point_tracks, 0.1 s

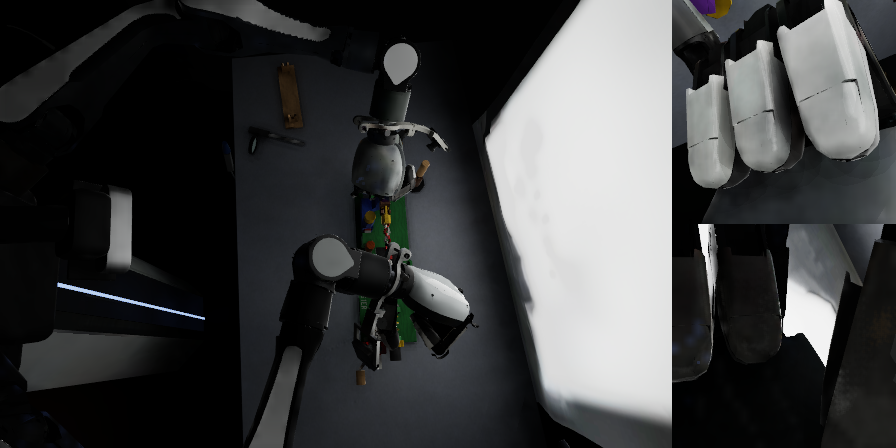R 122 185 616, -1 55 84, -100 1 -1, 39, tips 32 104 70, 35 40 76, 22 72 5, 35 72 -11, 50 70 -24. L 110 -102 768, -10 -10 99, -30 95 7, 45, tips 35 -107 74, 37 -36 75, 19 -71 12, 34 -70 -2, 41 -78 -26. Camera 866, 0 -29 -96
0: (428.7, 314.0, 0.516)
1: (431.7, 340.8, 0.617)
2: (394.4, 341.2, 0.616)
3: (0.032, 0.104, 0.070)
4: (0.035, 0.040, 0.076)
5: (0.022, 0.072, 0.005)
6: (0.035, 0.072, -0.011)
7: (0.050, 0.070, -0.024)
10: (409.0, 170.3, 0.649)
11: (386.4, 187.9, 0.770)
12: (396.6, 156.4, 0.766)
13: (0.035, -0.107, 0.074)
14: (0.037, -0.036, 0.075)
15: (0.019, -0.071, 0.012)
16: (0.034, -0.070, -0.002)
17: (0.041, -0.078, -0.026)

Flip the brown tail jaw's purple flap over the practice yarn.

0: (429.3, 315.9, 0.516)
1: (433.7, 342.1, 0.617)
2: (392.6, 342.3, 0.616)
3: (0.033, 0.104, 0.070)
10: (409.8, 174.1, 0.644)
11: (386.8, 193.3, 0.765)
12: (397.9, 158.9, 0.761)
13: (0.035, -0.106, 0.074)
14: (0.037, -0.037, 0.075)
